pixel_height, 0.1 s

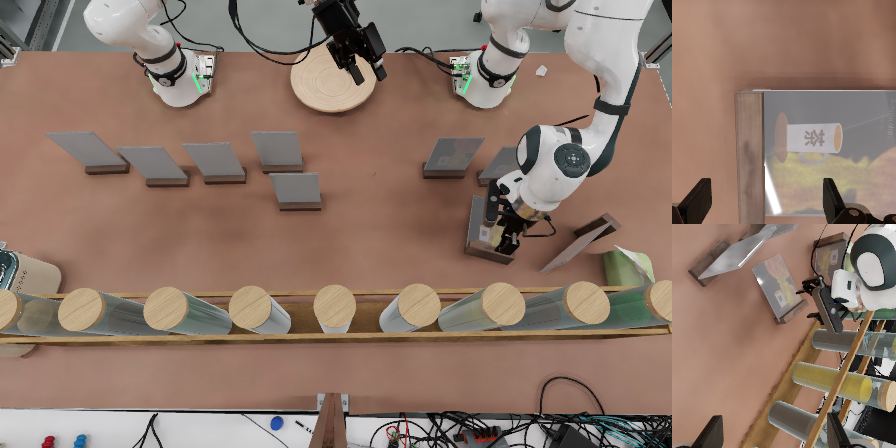R 72 608 550, 51 71 -49, 51 -71 -49, 74. L 452 958 318, -1 99 -12, 28 11 95, 81. Camera 1046, 0 94 35, 100 0 0

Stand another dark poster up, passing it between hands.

R371080438500500500501 L502239099499500503499
